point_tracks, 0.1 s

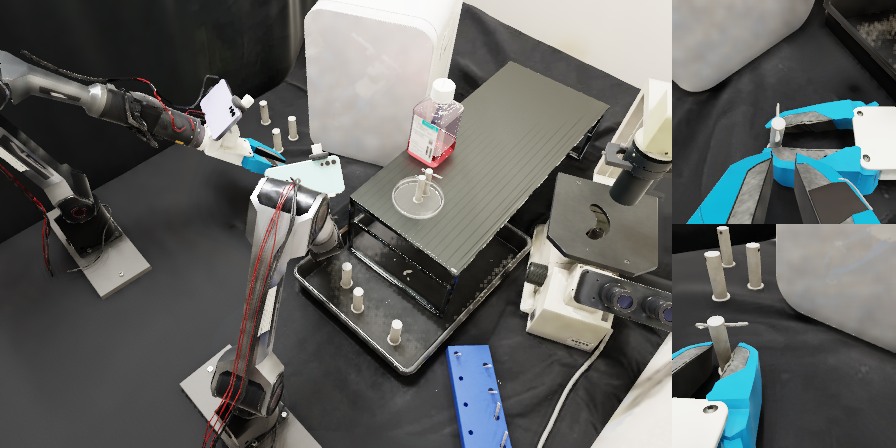R -77 -106 1207, -15 -48 86, 99 -13 10, 20. L -121 -131 1145, 75 23 62, 33 68 -66, 14. Camera 904, 0 -62 -79
0: (308.4, 201.7, 1.104)
1: (294.4, 179.9, 1.205)
2: (311.4, 177.9, 1.210)
10: (234.3, 147.8, 1.071)
11: (283.6, 169.6, 1.134)
12: (279.7, 160.5, 1.156)

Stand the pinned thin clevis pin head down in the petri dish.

0: (308.5, 201.7, 1.104)
1: (293.2, 179.9, 1.205)
2: (312.7, 177.5, 1.209)
10: (234.3, 147.8, 1.071)
11: (283.7, 169.7, 1.133)
12: (279.7, 160.4, 1.156)
